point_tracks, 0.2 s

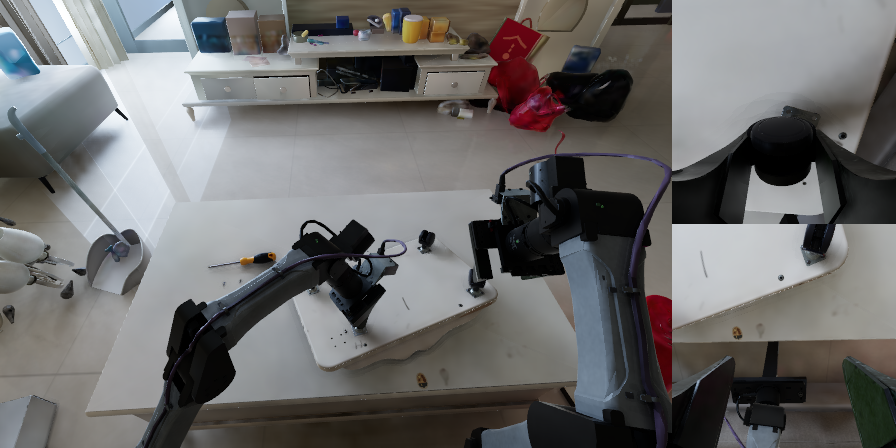R 310 94 594, 0 29 96, 100 -5 1, 87. L 49 213 736, 48 60 64, 48 43 -76, 48. Camera 800, -1 -68 -73
0: (539.3, 262.9, 0.479)
1: (472.0, 274.9, 0.594)
2: (528.3, 272.2, 0.595)
10: (331.8, 291.9, 0.659)
11: (365.0, 325.2, 0.710)
12: (349.6, 306.2, 0.762)

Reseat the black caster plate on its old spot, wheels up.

0: (539.3, 263.0, 0.479)
1: (471.9, 274.9, 0.594)
2: (528.2, 272.3, 0.595)
10: (331.7, 291.3, 0.658)
11: (368.0, 329.3, 0.699)
12: (346.2, 302.5, 0.771)
